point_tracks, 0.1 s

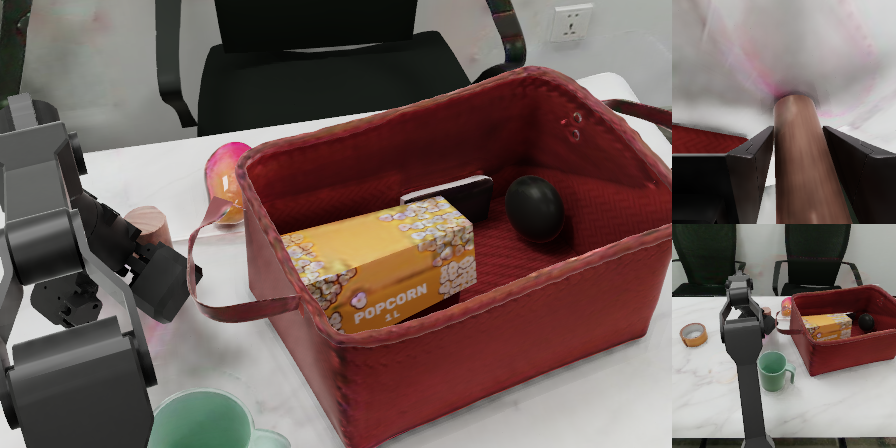R -186 48 917, 33 35 88, -77 -45 46, 40. Camera 720, 0 -71 -71
0: (86.0, 230.3, 0.812)
1: (173.3, 284.7, 0.903)
2: (134.1, 257.2, 0.931)

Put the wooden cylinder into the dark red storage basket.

0: (74.9, 234.5, 0.807)
1: (150.0, 278.1, 0.908)
2: (136.2, 269.5, 0.917)
